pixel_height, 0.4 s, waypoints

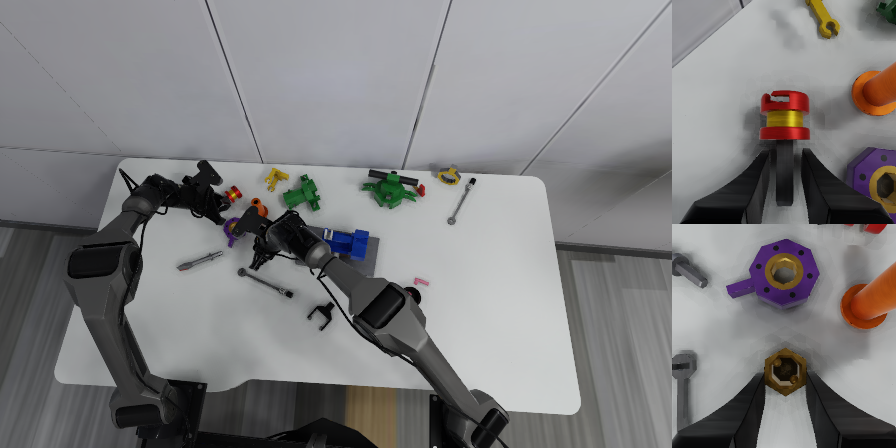R -185 930 332, -38 90 21, 49 0 87, 31. L -309 939 450, 39 87 30, 64 -2 -77, 25. Camera 958, -1 92 38, 100 1 0

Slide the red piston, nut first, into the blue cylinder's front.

R266243025500500500469 L222203017500500500475
